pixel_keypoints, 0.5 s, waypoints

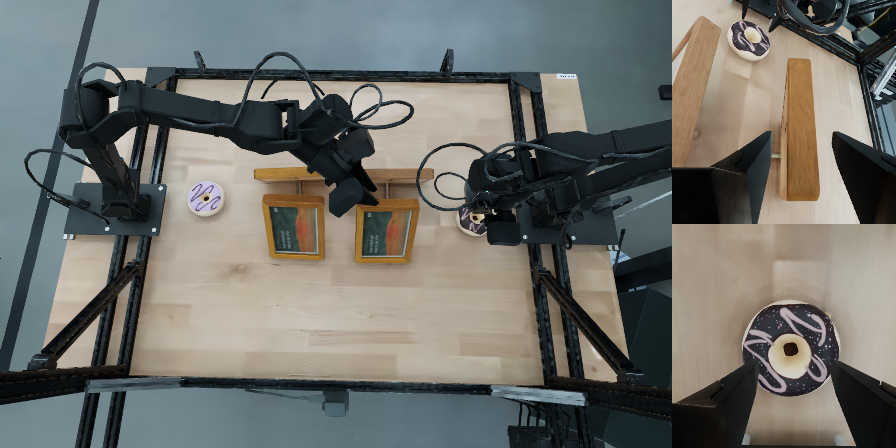R 315 -29 864, -14 30 94, 2 -95 30, 45. L 67 -55 763, 74 50 45, 1 67 -74, 37. Camera 884, -1 -30 -95

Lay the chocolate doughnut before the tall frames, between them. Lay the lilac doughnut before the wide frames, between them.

R678448500648503499645457501 L483385469533458468531427475
